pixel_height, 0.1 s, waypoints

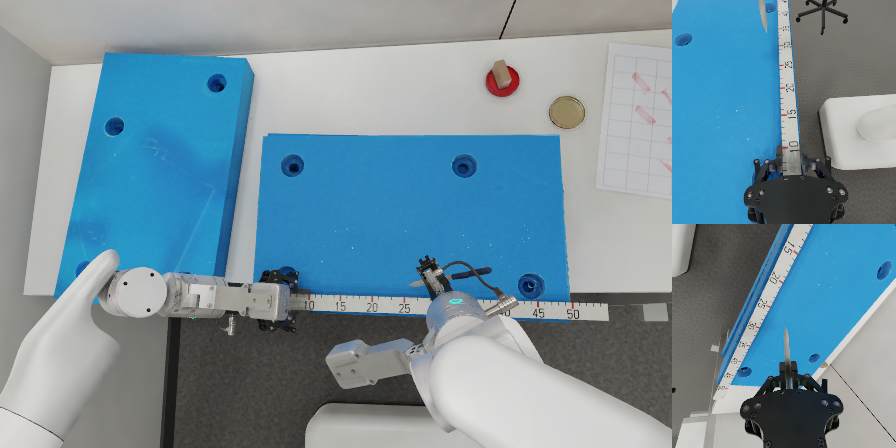R 66 627 44, 0 95 33, -50 -29 82, 8. L -138 742 23, 69 72 -2, -3 0 -100, 24. Camera 894, -11 98 19, 99 11 0

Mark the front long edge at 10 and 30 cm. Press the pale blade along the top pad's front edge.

R438283267500500500492 L300301145500500500476
